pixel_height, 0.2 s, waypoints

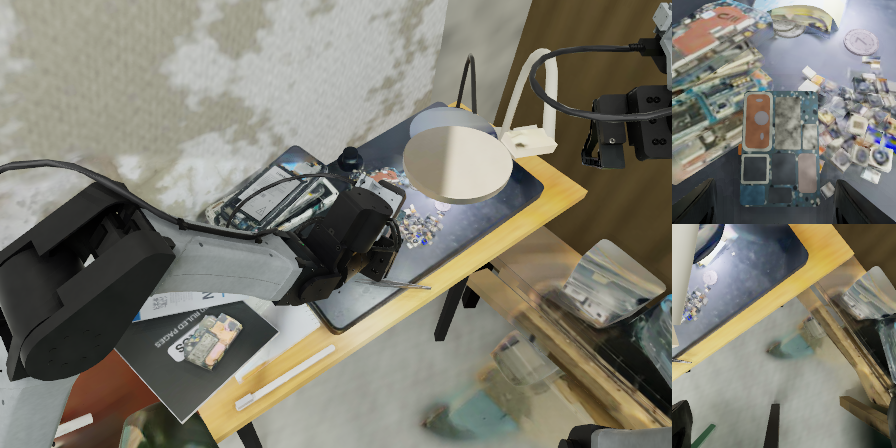R 313 354 378, 0 88 48, 100 -1 2, 98. L 62 613 471, 39 57 72, 86 6 -51, 58. Camera 658, 0 78 62, 100 0 0

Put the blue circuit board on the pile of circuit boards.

R638152304500500500500 L378232042501500499499
